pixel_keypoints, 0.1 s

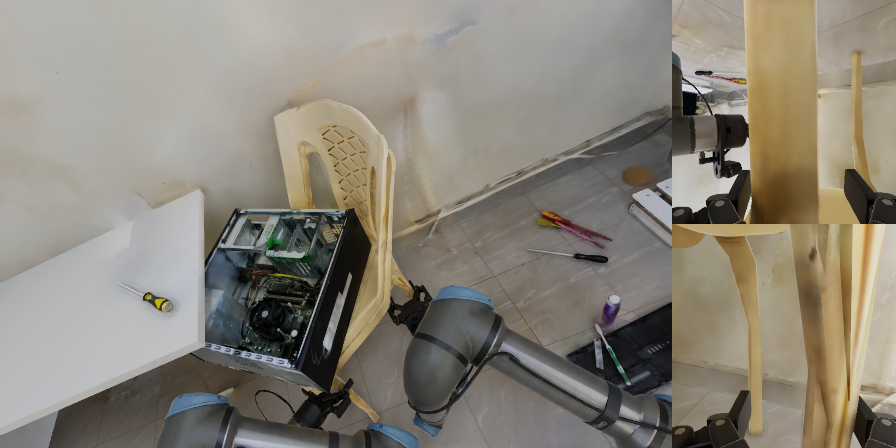R 212 216 1237, -30 -57 77, 80 -58 -13, 77. L 15 442 1099, 61 -60 52, -74 -18 65, 76. Camera 1349, -35 -61 -71

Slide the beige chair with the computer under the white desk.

R585645484558614485579592487 L478778495491713496517737491
